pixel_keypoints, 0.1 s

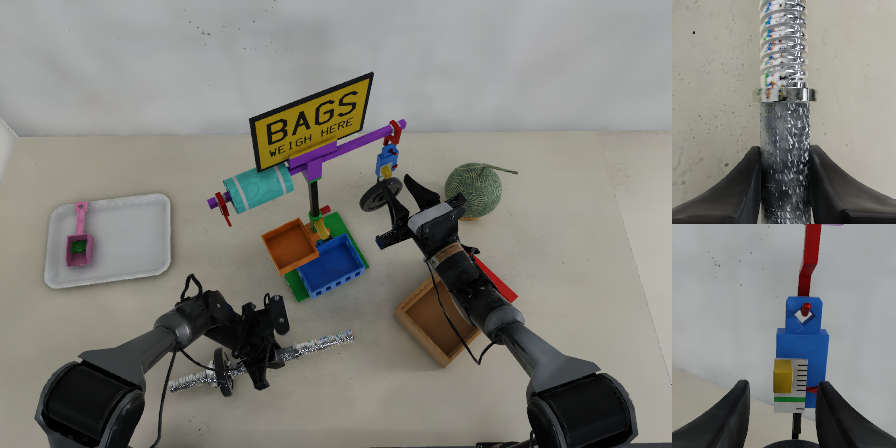R 107 -61 881, -49 -78 39, 87 -44 20, 37. L -114 250 980, 43 51 75, 24 73 -64, 25. Camera 1046, 0 -43 -90

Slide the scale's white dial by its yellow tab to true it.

R598523507545449507571430506 L404664500441704508439689492
